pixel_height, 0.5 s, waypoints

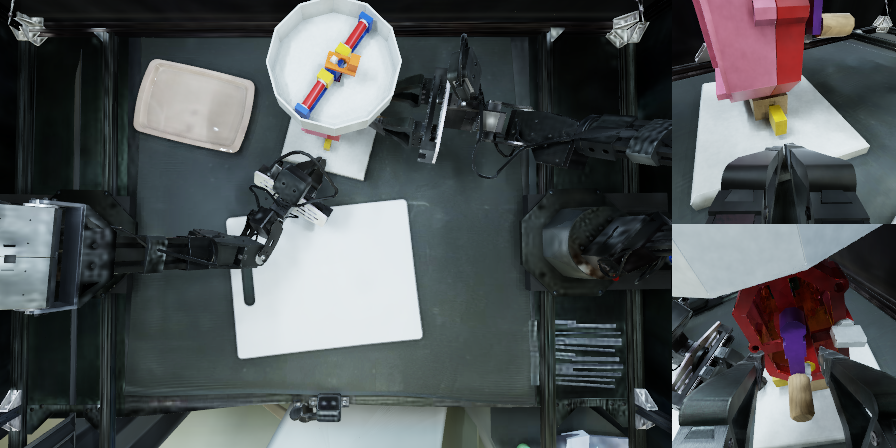R 68 549 201, -97 17 20, 24 28 93, 42. L -25 674 140, 52 38 77, 83 0 -56, 0. Camera 701, 1 100 3, 100 -1 0

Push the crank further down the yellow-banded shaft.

R376108152500500500501 L321157027500500500500
